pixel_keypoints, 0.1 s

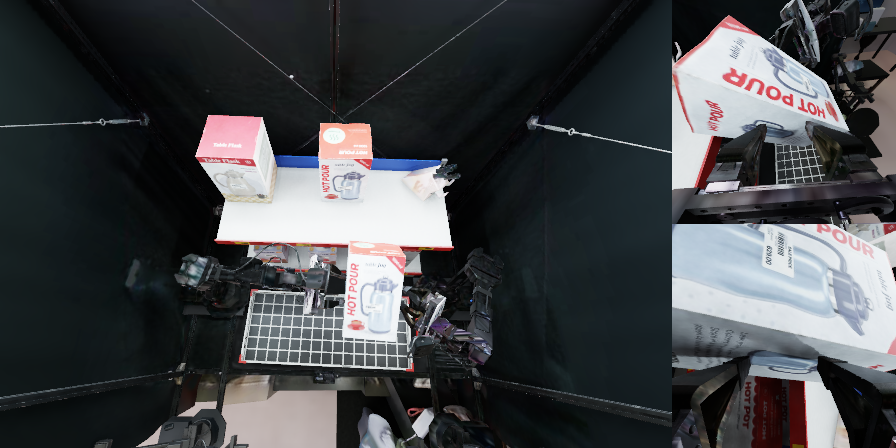R 181 200 755, -69 -43 58, 3 -82 -58, 55. L 17 179 749, 90 24 37, -9 92 -38, 55. Camera 1286, 2 -41 -91

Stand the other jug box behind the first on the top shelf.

R593632471551600465556574440 L462571490504599501506553485
